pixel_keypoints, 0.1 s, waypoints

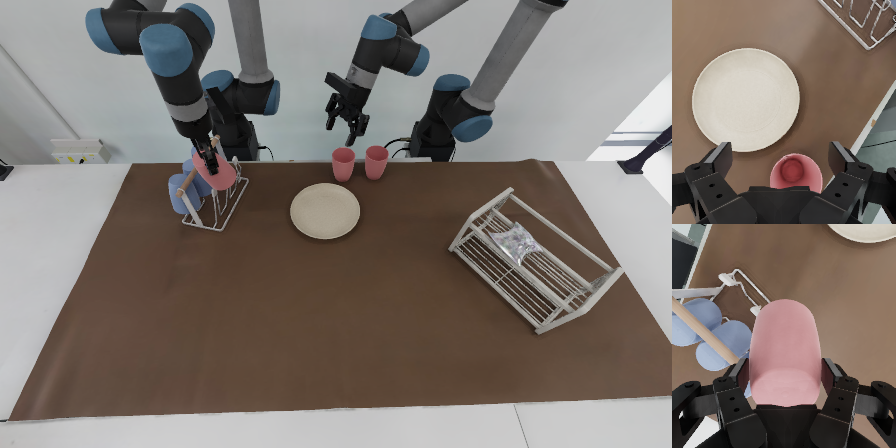R -321 -159 749, -12 49 86, 53 77 -36, 63. L 8 -259 883, -34 73 60, -62 -65 43, 85. Camera 801, 2 -57 -82

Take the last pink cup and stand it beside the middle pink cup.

R365358461391387471400405493 L524296457485340421511371412
